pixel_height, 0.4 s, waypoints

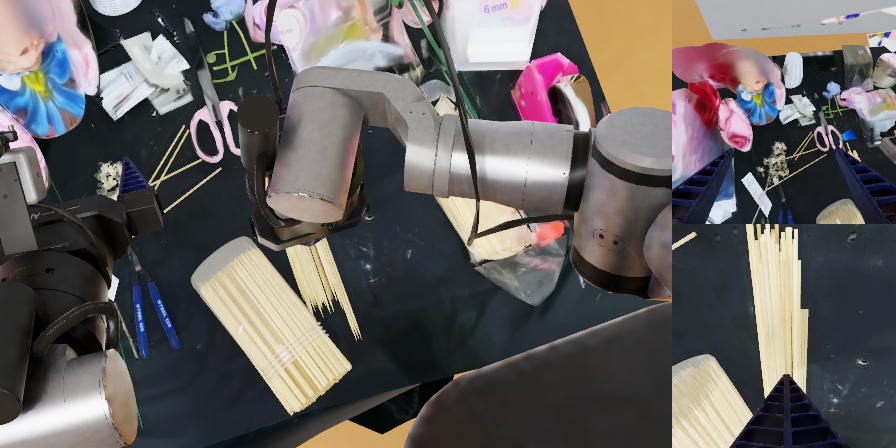R -30 980 195, -9 99 -4, 94 10 33, 1. L -244 765 211, -15 58 80, 98 -3 21, 103. Camera 1009, 0 98 21, 100 0 0

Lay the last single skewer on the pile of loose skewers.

R307238028500500500499
